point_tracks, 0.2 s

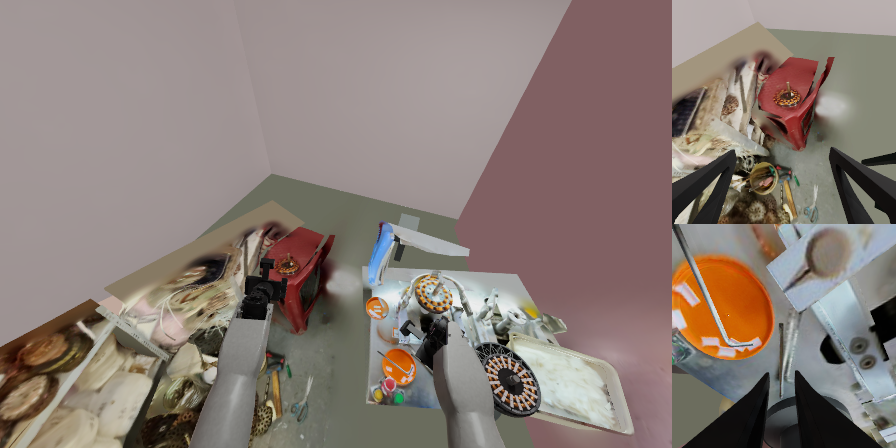R 288 430 729, 0 71 70, 70 -51 51, 24. L -241 204 826, -10 -12 99, 99 12 11, 89. Base. Camera 868, 0 -72 -70
0: (437.4, 345.7, 0.645)
1: (422.4, 363.9, 0.718)
2: (429.2, 352.8, 0.740)
10: (262.3, 294.2, 0.708)
11: (284.9, 281.5, 0.833)
12: (254.2, 278.7, 0.820)
base: (0.000, 0.000, 0.000)

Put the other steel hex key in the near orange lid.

0: (438.5, 346.1, 0.647)
1: (423.1, 363.8, 0.721)
2: (429.9, 353.0, 0.743)
